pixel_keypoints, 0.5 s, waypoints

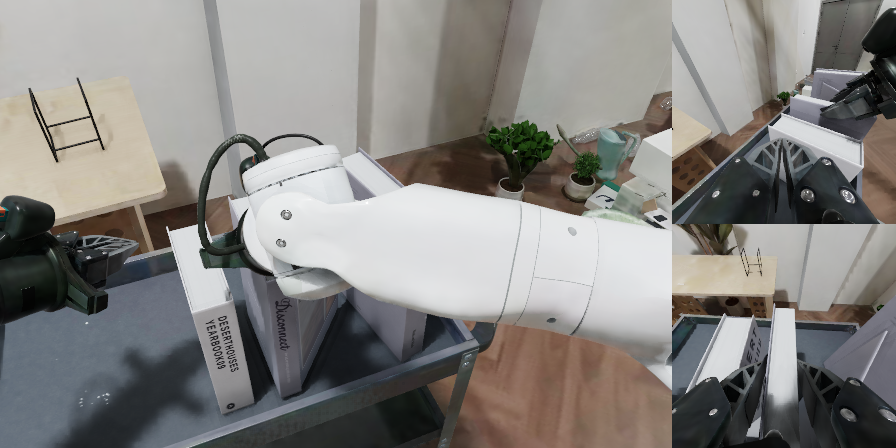R -94 20 642, -29 10 95, 91 -28 31, 29. L -233 29 596, 54 -20 82, 81 40 -44, 0. Camera 676, 0 -74 -67

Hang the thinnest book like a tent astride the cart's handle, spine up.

R423280175384308240404302230 L183583500298544500287532500
